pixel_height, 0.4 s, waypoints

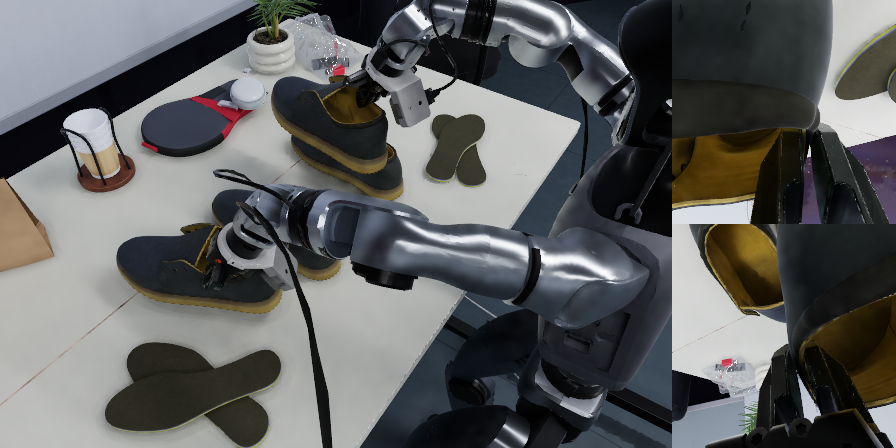R 45 468 718, -30 87 39, -76 2 -64, 7. L -171 570 436, -56 83 4, -4 1 -100, 6. Camera 662, 0 72 69, 100 0 0

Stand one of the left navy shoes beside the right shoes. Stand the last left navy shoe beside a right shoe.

R348121170500485499493 L214280090499519499494
